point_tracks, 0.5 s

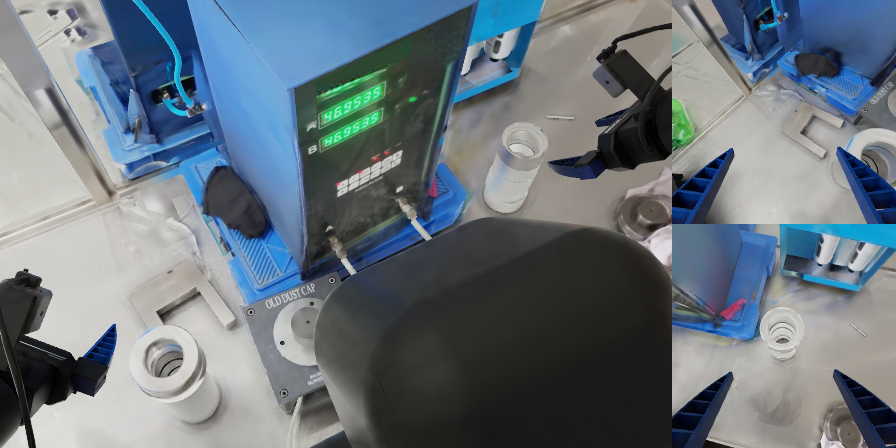R 342 -110 885, -38 2 93, 75 -59 31, 101. L -311 111 730, 14 -36 92, 94 33 -1, 102. Camera 955, 0 -48 -88
0: (654.0, 132.3, 0.774)
1: (553.7, 169.4, 0.866)
2: (608.2, 121.8, 0.904)
10: (-0.1, 382.2, 0.620)
11: (115.0, 338.1, 0.730)
12: (15.4, 302.7, 0.731)

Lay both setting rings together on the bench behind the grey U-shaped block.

0: (654.0, 132.2, 0.774)
1: (553.5, 169.4, 0.866)
2: (608.3, 121.6, 0.905)
10: (49.0, 408.1, 0.601)
11: (169.6, 400.9, 0.701)
12: (86.1, 343.2, 0.730)
